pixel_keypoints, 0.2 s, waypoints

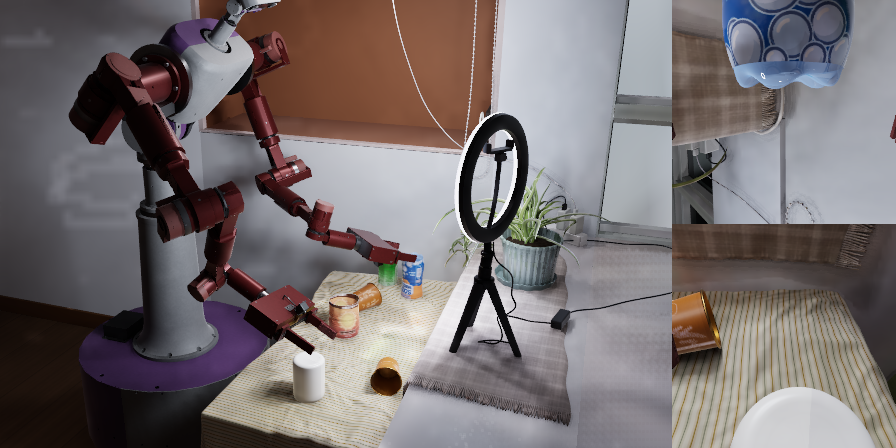R -36 261 1649, 79 52 -32, -48 19 -86, 92. L 196 82 2142, 86 18 49, -42 -32 85, 92. Camera 957, 0 -94 -34

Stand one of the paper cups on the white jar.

R458629502509665496480693501 L533532500559533498575551502
